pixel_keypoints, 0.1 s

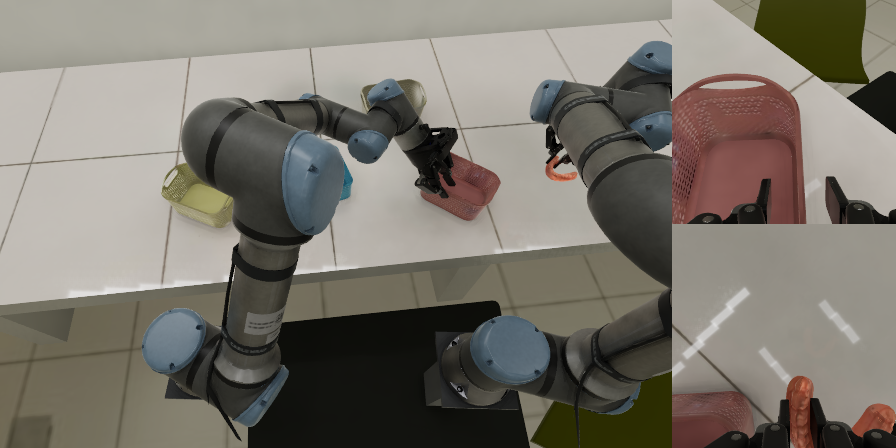R 535 -155 961, -8 43 90, 76 61 -22, 17. L 288 -91 1016, 59 65 48, -55 76 -35, 40. Camera 940, -1 -49 -87

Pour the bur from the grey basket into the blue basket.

R700354512670400507677406512 L574351482594414490601384496
